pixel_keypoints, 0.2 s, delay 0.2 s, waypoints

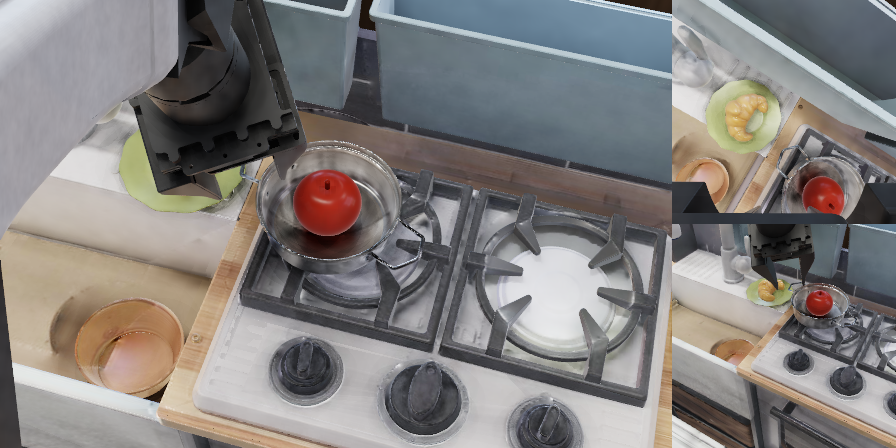R -57 -30 636, 6 13 99, 95 -30 -2, 40. Camera 595, 0 -56 -83

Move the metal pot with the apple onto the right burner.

R379377498362460498458413499
